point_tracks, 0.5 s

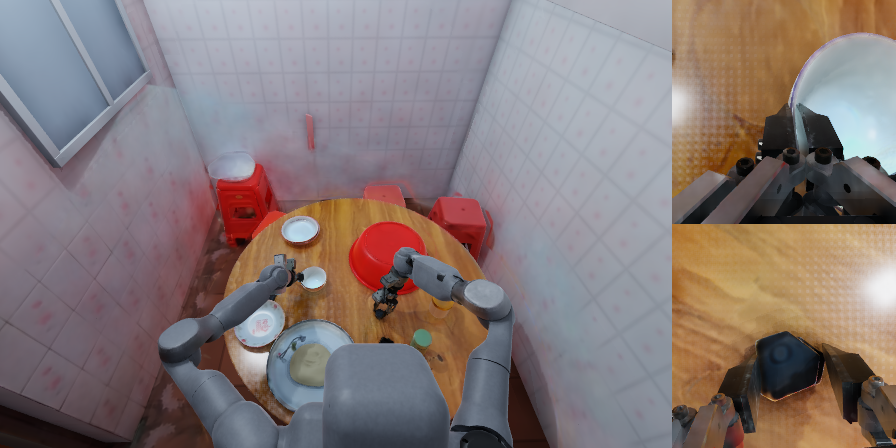R 179 375 1267, -27 80 53, -63 -56 54, 44. L -154 239 1348, 21 16 96, 97 -15 -19, 5. Camera 1192, 0 -69 -72
0: (389.1, 293.9, 1.203)
1: (384.1, 319.0, 1.250)
2: (373.4, 308.1, 1.284)
10: (291.8, 278.1, 1.232)
11: (304.0, 277.4, 1.345)
12: (298.7, 278.0, 1.350)

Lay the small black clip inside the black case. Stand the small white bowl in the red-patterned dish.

0: (390.2, 292.8, 1.188)
1: (381.0, 314.1, 1.247)
2: (377.8, 310.5, 1.258)
10: (289.5, 274.3, 1.207)
11: (302.0, 274.2, 1.321)
12: (297.7, 274.6, 1.325)
